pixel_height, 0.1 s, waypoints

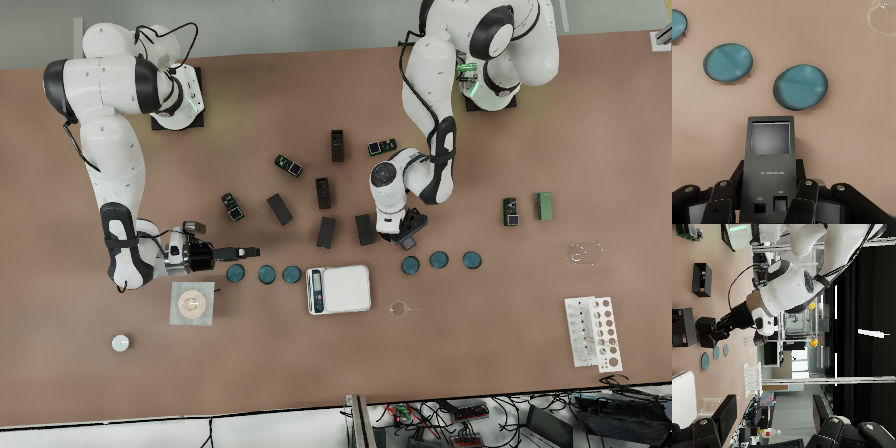R -208 1241 61, 100 1 9, 1 -100 -1, 69. L 219 1489 127, 25 90 -36, -83 1 -55, 41. Camera 1525, 0 99 11, 100 0 0

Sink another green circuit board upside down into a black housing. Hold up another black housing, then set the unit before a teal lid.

R256252285499499500499 L408237028488496494460
